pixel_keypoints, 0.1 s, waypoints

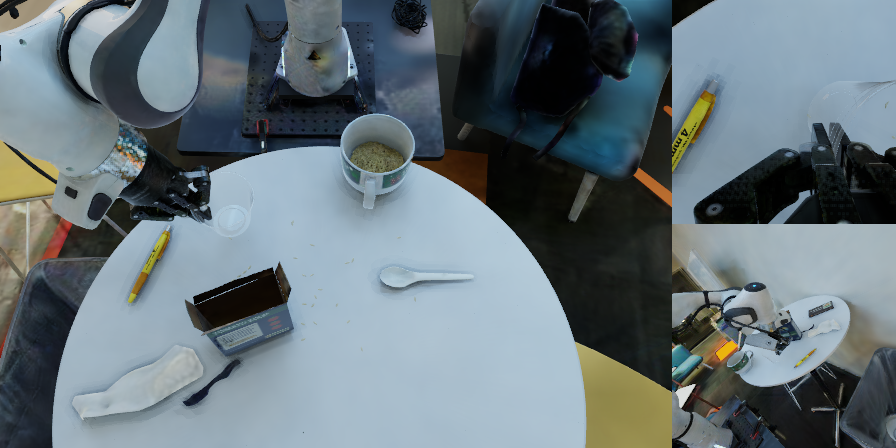R -203 -17 730, 33 34 88, 91 -38 -20, 8. Camera 725, 0 -45 -89

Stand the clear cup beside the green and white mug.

R332412514373470512391459511
